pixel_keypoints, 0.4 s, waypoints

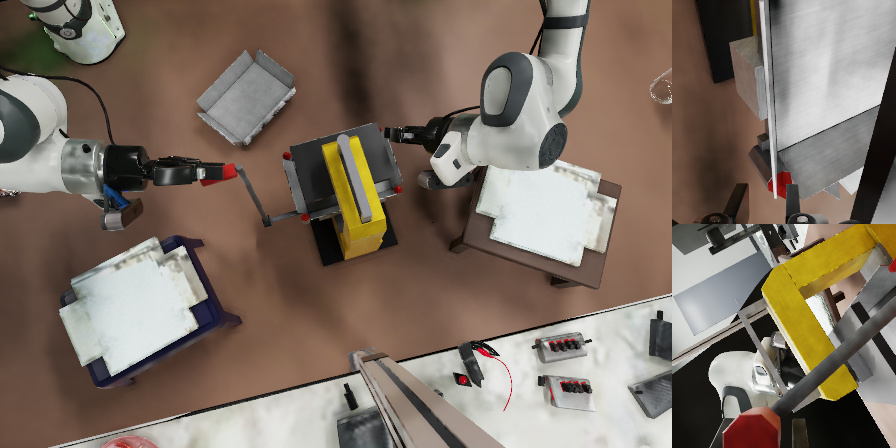R -202 -89 745, 99 1 16, -15 -29 95, 32. L 124 -192 937, -58 -22 78, -81 13 -57, 24. Camera 1078, 0 -21 -98

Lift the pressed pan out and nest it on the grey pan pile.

R307425496380433486385422504 L592382524545376524556376518
